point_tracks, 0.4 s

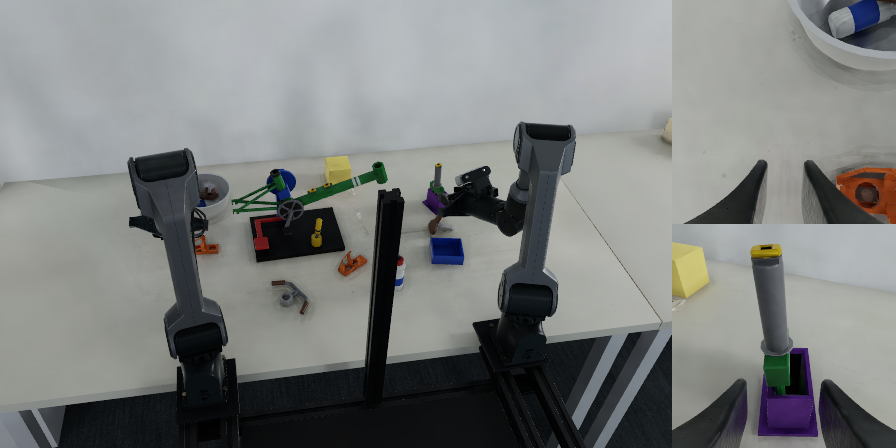R 277 -72 1496, -46 -27 84, 87 -31 38, 39. L -375 15 1393, -22 24 95, 97 4 22, 18. Camera 1000, 2 -75 -66
0: (483.0, 206.6, 1.394)
1: (440.3, 198.2, 1.484)
2: (459.8, 191.0, 1.507)
10: (168.6, 217.7, 1.280)
11: (179.1, 231.2, 1.398)
12: (161.7, 230.5, 1.389)

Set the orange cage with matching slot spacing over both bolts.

0: (482.9, 206.5, 1.394)
1: (440.1, 198.2, 1.484)
2: (459.8, 190.9, 1.507)
10: (172.9, 229.4, 1.267)
11: (188.7, 238.0, 1.387)
12: (170.8, 238.4, 1.382)
